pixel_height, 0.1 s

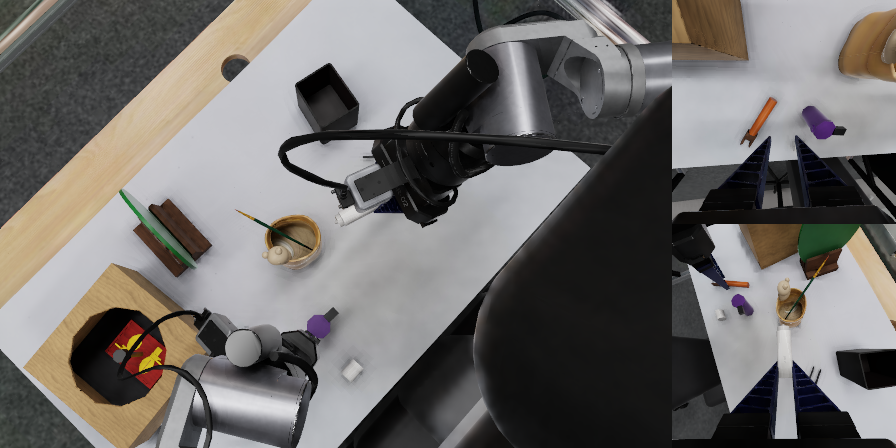R 51 861 171, -45 86 -23, -46 0 89, 20. L -56 931 -43, 9 99 10, 59 -13 79, 37. Camera 995, 0 99 16, 100 0 0

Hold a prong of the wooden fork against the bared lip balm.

R375202134500500500480 L280366063497530508501
